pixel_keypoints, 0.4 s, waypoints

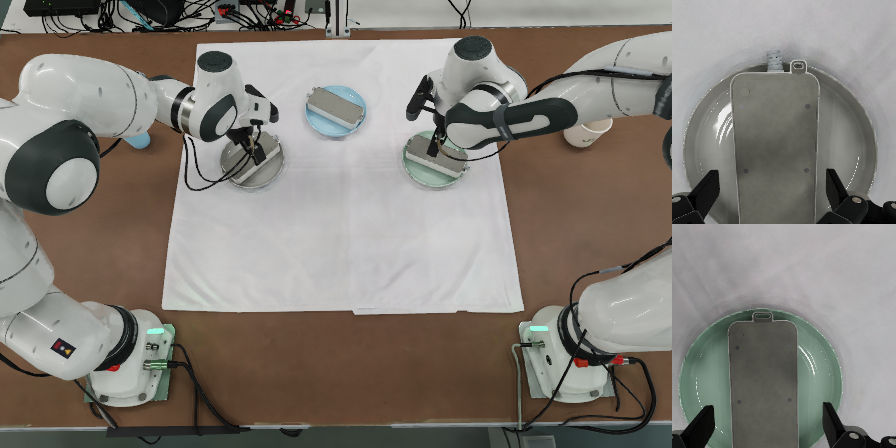R 281 -223 1099, 4 32 95, 45 -85 27, 88. L -248 -199 1134, -1 37 93, 69 67 -27, 89. Camera 1033, -1 -36 -93

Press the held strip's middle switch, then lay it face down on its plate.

R615335478596402476612352483 L405362508426417508402381508
